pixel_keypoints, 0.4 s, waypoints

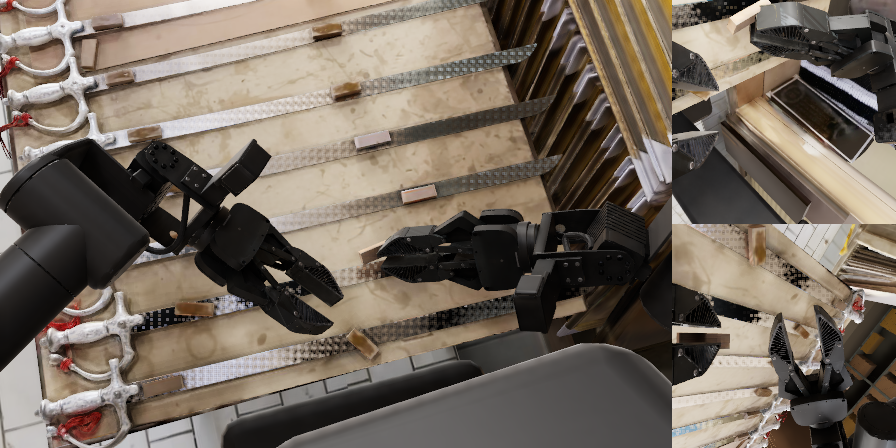R 65 34 742, -88 9 46, -28 -89 -37, 15. L -12 99 709, 78 59 21, -29 63 -72, 39. Camera 802, 0 -25 -97

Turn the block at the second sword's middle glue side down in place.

R646531513557564518553541531 L431556499493685525516619512
